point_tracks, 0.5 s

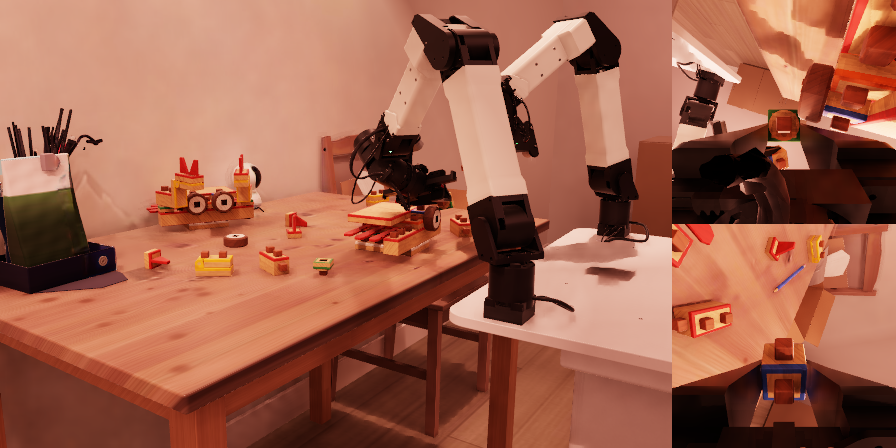R 295 -123 1395, -14 28 95, -13 -96 26, 31. L 213 -50 1317, 70 29 66, -71 15 69, 30. Camera 334, 0 -98 -21
0: (493.7, 144.9, 1.281)
1: (475.4, 178.0, 1.388)
2: (471.0, 155.9, 1.402)
10: (403.8, 179.6, 1.239)
11: (431.0, 201.3, 1.335)
12: (451.4, 197.0, 1.300)

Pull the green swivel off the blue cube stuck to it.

0: (487.3, 125.9, 1.309)
1: (474.8, 166.5, 1.406)
2: (476.0, 151.8, 1.424)
10: (402.8, 165.2, 1.229)
11: (432.2, 187.9, 1.321)
12: (447.8, 184.4, 1.295)
